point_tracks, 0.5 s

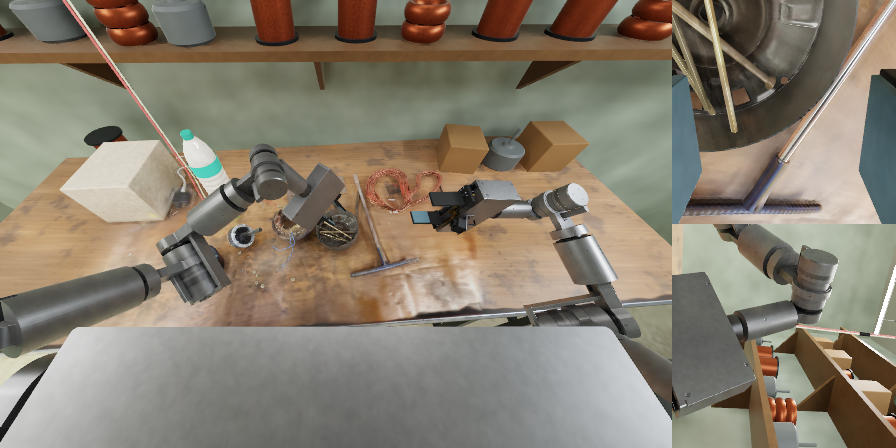R 191 -32 459, -98 1 -19, 17 -43 -88, 68. L -3 -28 635, 47 34 82, 60 -80 -1, 44. Base. Head 0 54. Camera 633, -1 -58 -82
0: (474.9, 209.3, 0.482)
1: (416.0, 218.5, 0.497)
2: (438.4, 197.8, 0.420)
10: (312.0, 196.2, 0.537)
11: (341.3, 205.6, 0.635)
12: (328.3, 223.0, 0.636)
base: (0.000, 0.000, 0.000)
head: (0.000, 0.950)

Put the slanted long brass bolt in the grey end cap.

0: (475.0, 209.3, 0.482)
1: (416.1, 218.5, 0.497)
2: (438.6, 197.8, 0.420)
10: (308.0, 163.1, 0.454)
11: (347.5, 173.0, 0.550)
12: (323.6, 205.3, 0.554)
base: (0.000, 0.000, 0.001)
head: (0.000, 0.948)
